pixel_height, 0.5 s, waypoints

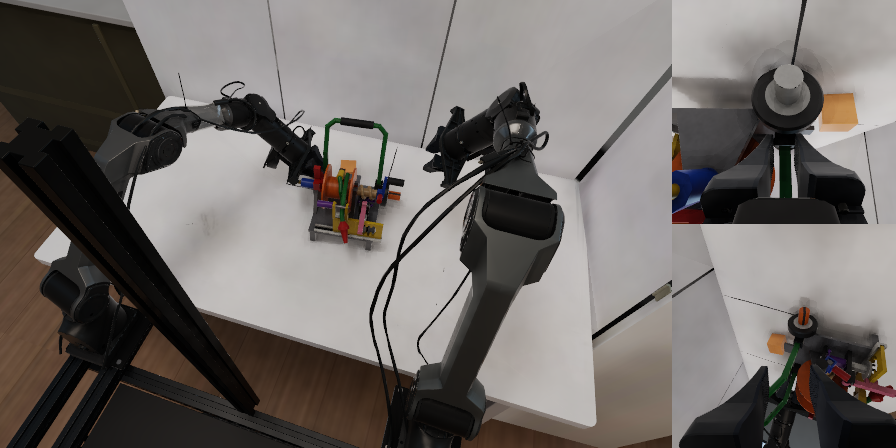R 196 612 592, -38 85 37, -19 32 -93, 37. L -30 728 656, 70 70 -16, 20 2 98, 18. Camera 799, 0 82 57, 100 0 0

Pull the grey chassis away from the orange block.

R431159187500500500501 L320180070502499500482
